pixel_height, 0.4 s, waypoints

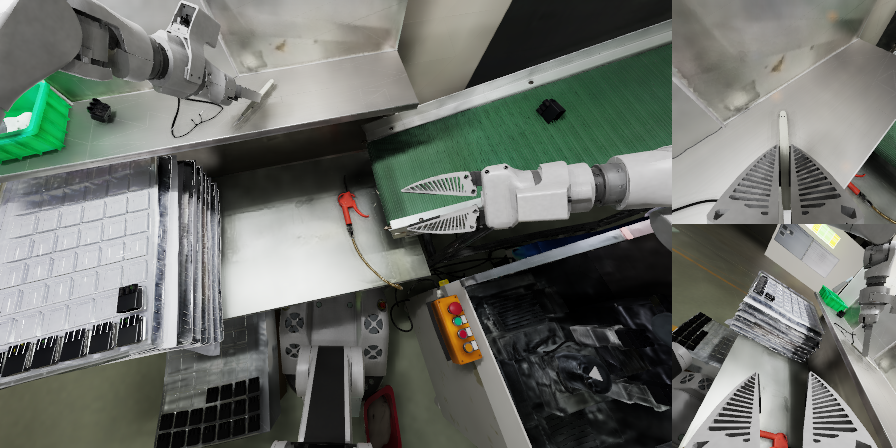R 138 421 199, -87 48 10, -20 -53 82, 62. L -205 432 507, 31 76 57, 88 0 -48, 12. Camera 890, -1 93 37, 100 2 0

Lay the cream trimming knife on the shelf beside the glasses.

R413208469500500500502 L256099448499500500494
